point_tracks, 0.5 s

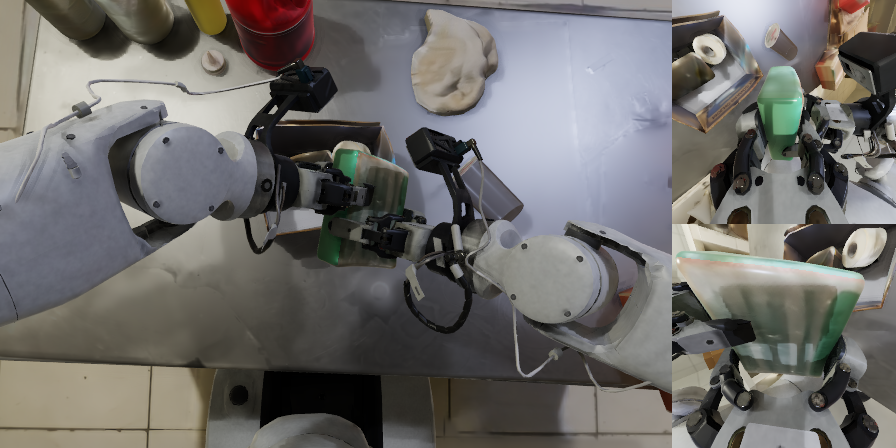R 33 2 612, -72 -21 66, 67 3 74, 119. L 20 -38 579, 67 3 74, 72 20 -66, 31. Camera 861, 2 -9 -100
0: (445.9, 248.8, 0.533)
1: (324.4, 224.1, 0.561)
2: (394.9, 227.1, 0.664)
10: (275.4, 183.4, 0.490)
11: (369.2, 195.8, 0.562)
12: (336.9, 188.9, 0.596)

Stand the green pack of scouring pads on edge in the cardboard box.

0: (446.4, 249.0, 0.534)
1: (324.4, 224.2, 0.560)
2: (394.9, 227.1, 0.665)
10: (274.6, 183.3, 0.491)
11: (358.2, 193.5, 0.574)
12: (345.6, 190.8, 0.587)
